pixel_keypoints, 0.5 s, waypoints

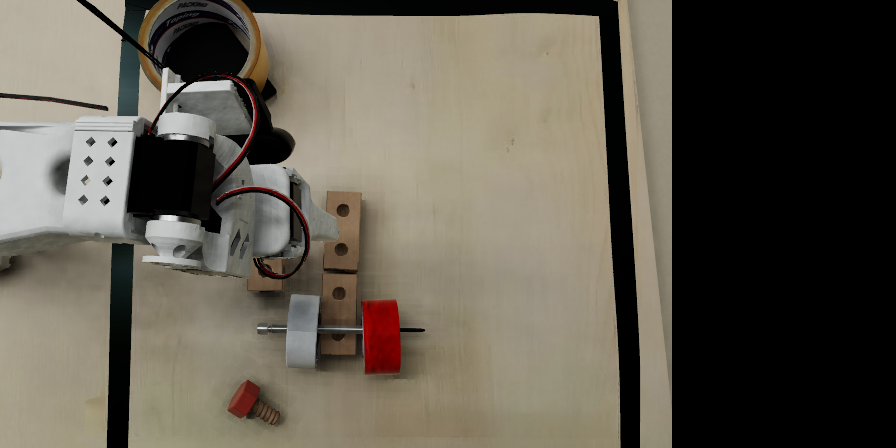R -33 6 446, 18 15 97, -98 1 18, 38. Camera 549, -1 -14 -99

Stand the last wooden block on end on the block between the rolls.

R375451567467501560376501547
